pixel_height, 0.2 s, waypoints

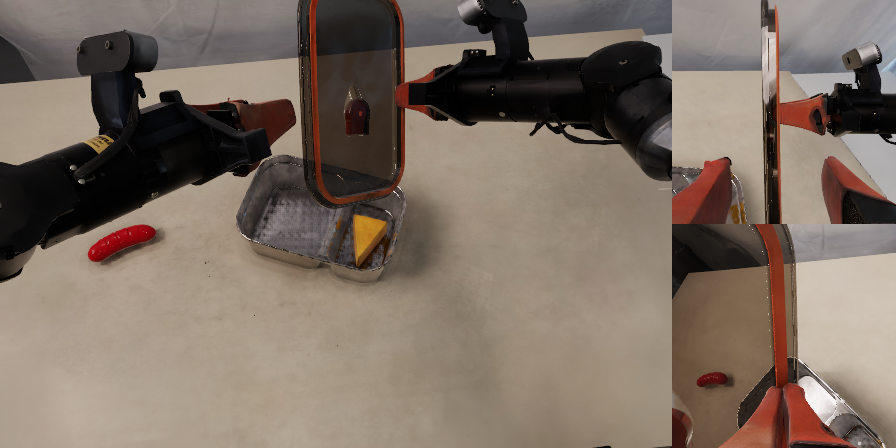R 82 461 437, -72 51 46, 69 52 50, 2. L -67 368 324, 66 33 68, 72 -52 -46, 49. Camera 717, 0 86 50, 100 0 0

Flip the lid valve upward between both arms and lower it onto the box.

R405091260500498502498 L302095327501499500501
